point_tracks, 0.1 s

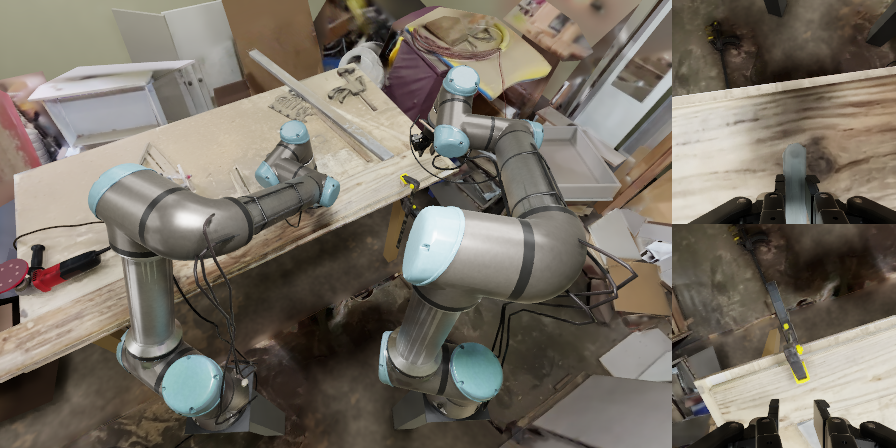R 274 -221 1082, -2 31 95, -99 15 -7, 32. L -78 -87 1213, 11 51 85, -92 37 -10, 19. Camera 1034, -2 -55 -84
0: (438.0, 128.9, 0.968)
1: (434.6, 150.2, 1.084)
2: (418.1, 152.5, 1.080)
10: (306.8, 176.3, 1.111)
11: (307.8, 200.5, 1.211)
12: (318.3, 196.4, 1.215)

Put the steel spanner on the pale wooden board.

0: (438.0, 128.9, 0.968)
1: (434.7, 150.2, 1.084)
2: (418.1, 152.4, 1.080)
10: (307.9, 190.0, 1.109)
11: (311.3, 212.1, 1.210)
12: (317.1, 210.5, 1.211)
